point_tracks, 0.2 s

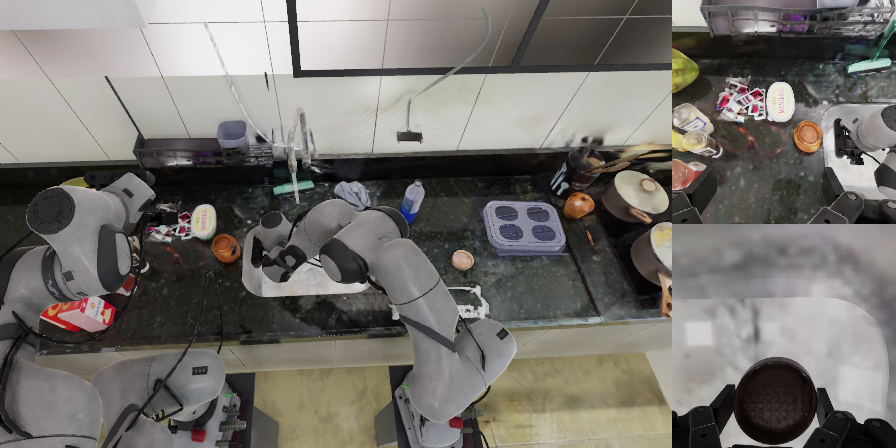R -197 173 1434, -1 53 85, -1 -85 53, 71. L -433 -6 889, -6 3 100, 100 -4 6, 88. Camera 1158, 1 -53 -85
0: (280.7, 254.9, 1.332)
1: (283.6, 280.4, 1.410)
2: (285.1, 258.8, 1.458)
10: (128.2, 218.9, 0.769)
11: (176.7, 220.3, 0.892)
12: (129.8, 222.3, 0.886)

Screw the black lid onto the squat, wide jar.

0: (281.4, 253.9, 1.292)
1: (284.7, 275.2, 1.380)
2: (285.5, 262.9, 1.407)
